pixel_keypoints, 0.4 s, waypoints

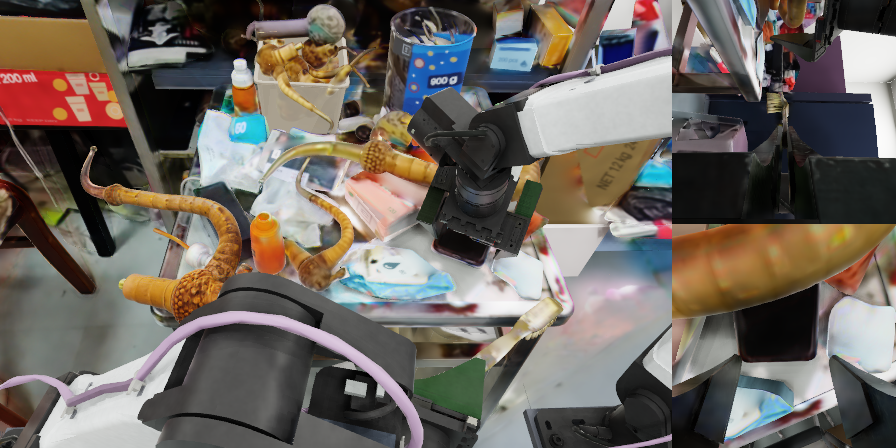R 189 21 680, 24 26 93, 88 34 -32, 83. L 152 163 532, 35 -68 65, 2 -68 -73, 4. Camera 550, 2 -67 -74

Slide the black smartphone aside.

R627500535590514529660551531 L614869500636709503632722497
